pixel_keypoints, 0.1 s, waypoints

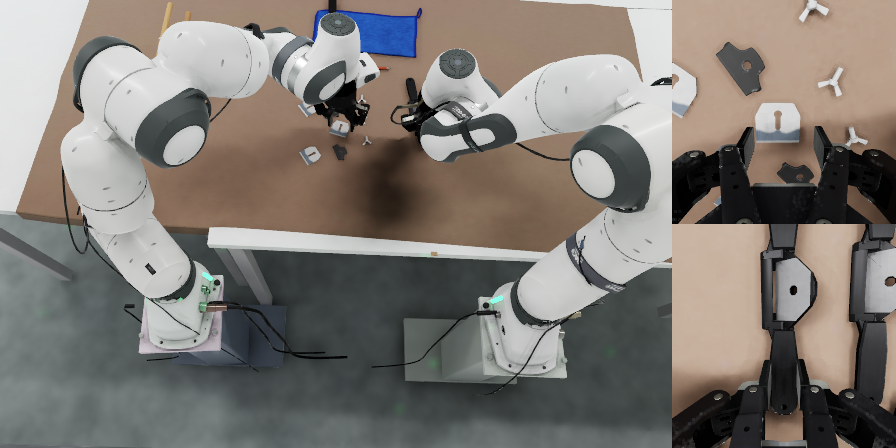R 223 -243 1285, -3 19 98, 99 -11 5, 24. L 14 -256 1274, 3 39 92, 95 28 -14, 57. Camera 1114, 1 -37 -93

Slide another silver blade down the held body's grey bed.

R595332500582361501589360500 L505311518519359519490347516
